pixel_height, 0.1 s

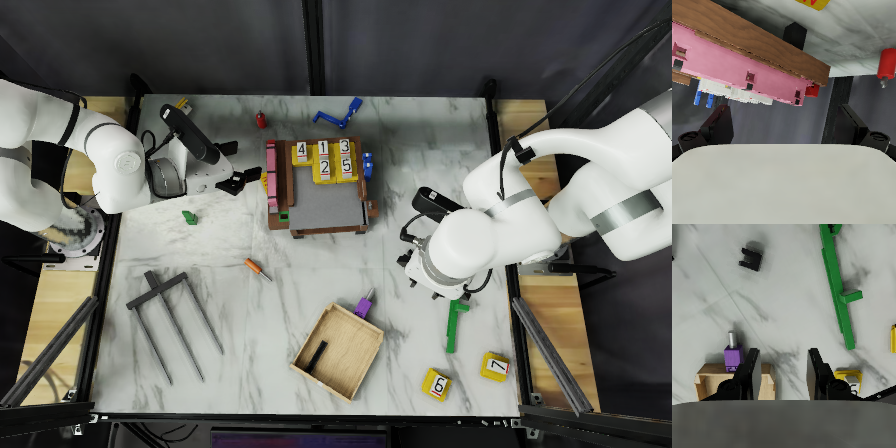R 167 816 168, 0 100 0, 87 0 -50, 37. L -189 855 448, 75 46 48, -62 22 76, 88. Camera 991, 0 94 33, 100 0 0

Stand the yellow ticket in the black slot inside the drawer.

R427285176500500500501 L244172102516521514501
